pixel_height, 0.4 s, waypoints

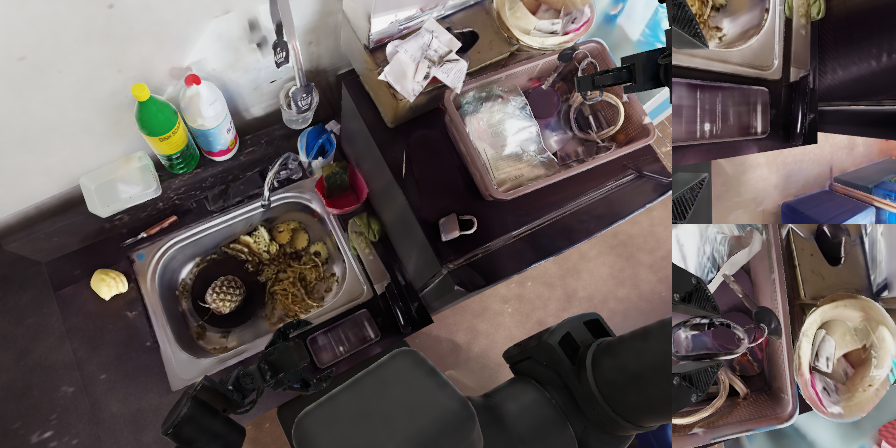R 441 668 465, -12 88 45, 97 1 25, 41. L -26 1042 38, 63 71 32, 45 0 -89, 102. Camera 1134, 0 96 30, 100 0 0

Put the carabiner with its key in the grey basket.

R579095416501500499479 L324346092500500500501
